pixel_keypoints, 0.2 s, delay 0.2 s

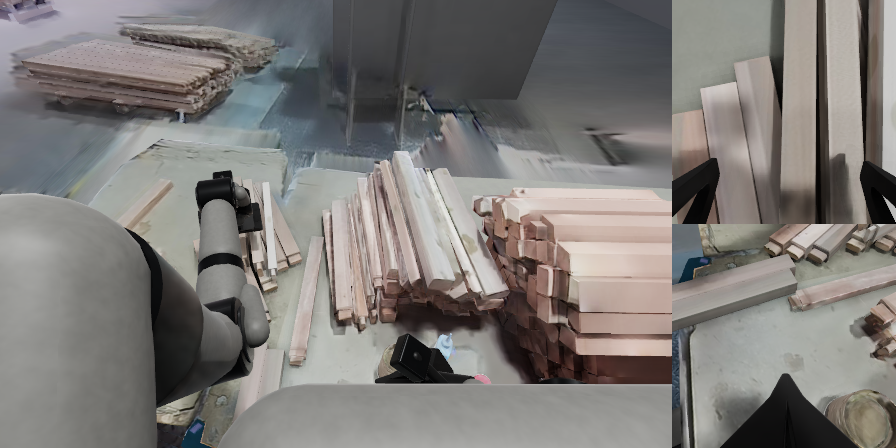R 72 245 508, -75 16 65, 41 -65 63, 0. L -248 5 815, -15 21 97, 97 -17 18, 88. Base. Camera 681, 1 -70 -71

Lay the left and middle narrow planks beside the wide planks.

R624759500545747500549729500 L391486500423498501375510499 B519497500
